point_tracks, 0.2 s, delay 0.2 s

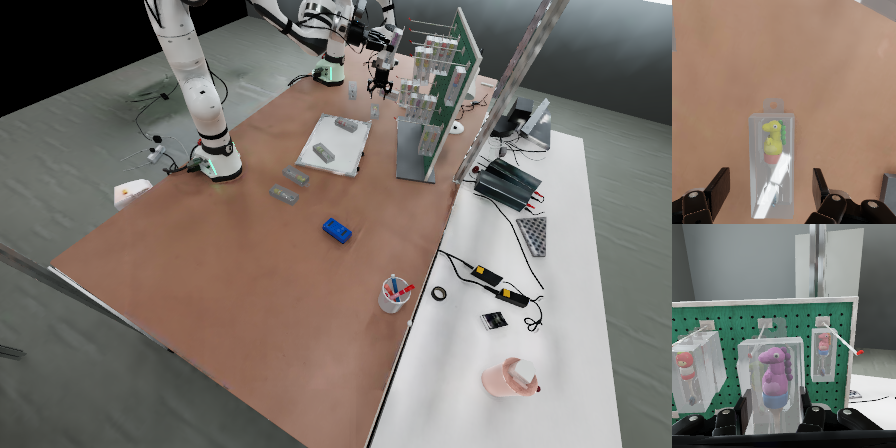R 208 -668 1005, 96 28 9, -17 77 -61, 46. L 243 -735 1560, -6 60 80, 99 11 -1, 72. Camera 876, 6 -60 -80
0: (361.0, 35.5, 0.994)
1: (391.6, 43.3, 1.025)
2: (390.8, 49.6, 0.985)
10: (381.5, 76.9, 1.464)
11: (385.3, 99.0, 1.559)
12: (369.7, 97.4, 1.560)

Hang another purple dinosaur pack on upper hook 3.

0: (364.1, 41.5, 1.030)
1: (393.1, 50.9, 1.051)
2: (393.0, 53.5, 1.037)
10: (381.5, 76.9, 1.464)
11: (385.4, 99.0, 1.559)
12: (369.7, 97.4, 1.560)
